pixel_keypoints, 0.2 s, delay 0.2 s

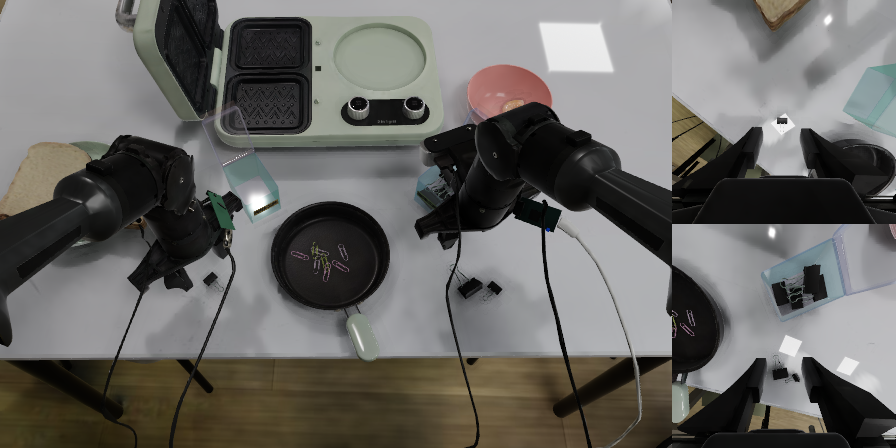R 171 8 687, 0 41 91, 94 -32 14, 41. L -175 52 679, -1 48 88, 66 -66 36, 44. Camera 680, 0 -47 -88

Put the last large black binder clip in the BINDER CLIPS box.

R650463505606549495647517503 L343494500386533501347588499
